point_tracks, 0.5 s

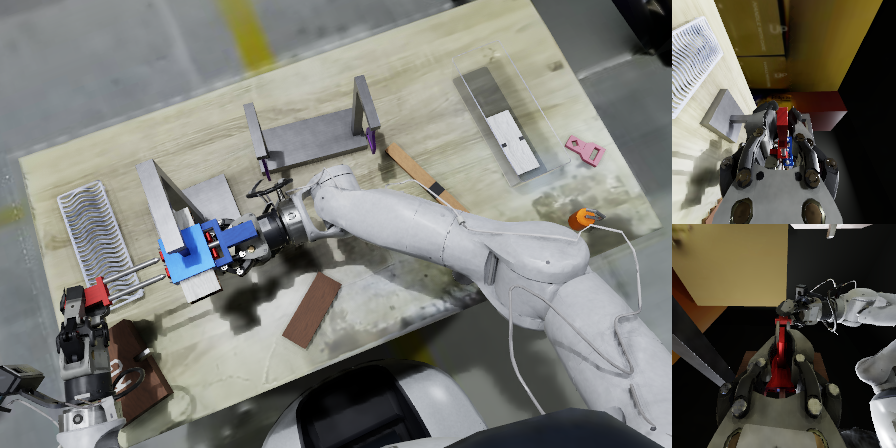R -215 59 762, -91 39 -13, 41 89 -22, 13. L -359 99 699, -23 -94 25, 3 -26 -96, 13. Camera 908, 0 -26 -96
0: (268.0, 232.5, 0.778)
1: (190.9, 253.4, 0.766)
2: (198.3, 272.9, 0.758)
10: (88.2, 382.9, 0.669)
11: (73.0, 293.8, 0.683)
12: (83.9, 296.7, 0.715)

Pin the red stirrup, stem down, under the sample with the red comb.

0: (268.4, 232.4, 0.776)
1: (192.6, 257.3, 0.763)
2: (197.2, 269.2, 0.758)
10: (88.9, 381.9, 0.667)
11: (76.0, 293.2, 0.688)
12: (82.6, 295.2, 0.707)
